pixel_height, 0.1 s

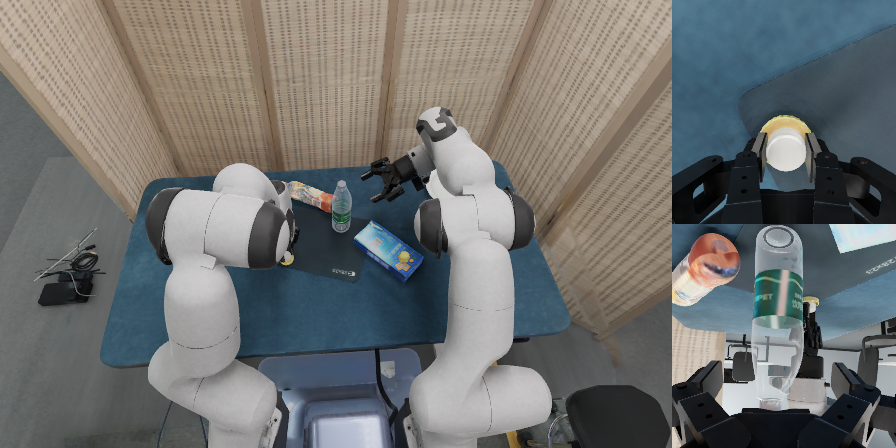R 101 942 794, -87 43 -25, 29 2 -96, 85. L -163 1092 645, 0 100 -1, 63 0 78, 29. Camera 1128, 0 82 57, 100 0 0

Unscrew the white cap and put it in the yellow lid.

R368189186500500500501 L286254038500500500531
